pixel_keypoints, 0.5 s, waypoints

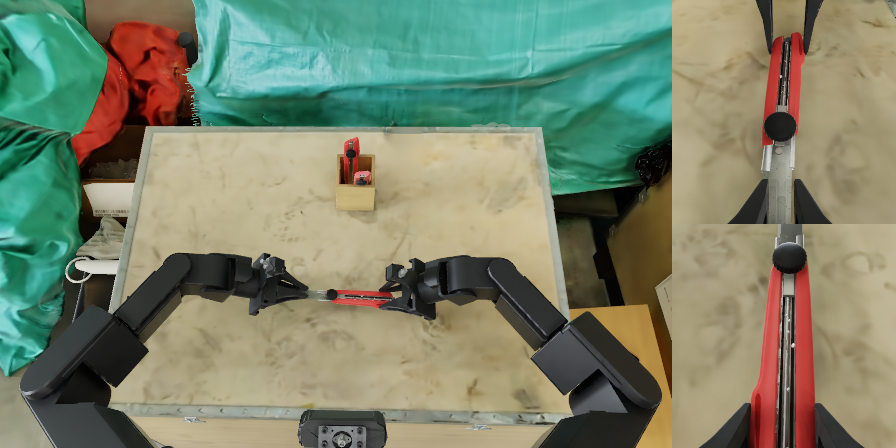R 94 141 1192, -75 27 60, 4 -89 45, 31. L -64 127 1180, 90 21 39, -1 89 -45, 12. Camera 1207, -2 -45 -89

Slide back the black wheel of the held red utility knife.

R603592500549619506549604495 L408587500469613501469594499
